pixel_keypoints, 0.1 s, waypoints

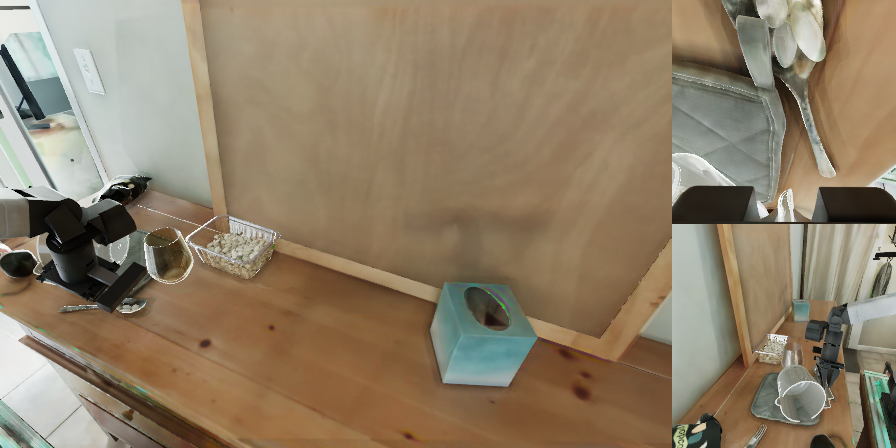R -540 113 650, -40 57 71, -28 67 -69, 9. Camera 531, 4 -82 -56

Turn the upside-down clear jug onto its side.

R229535519249568523241580535
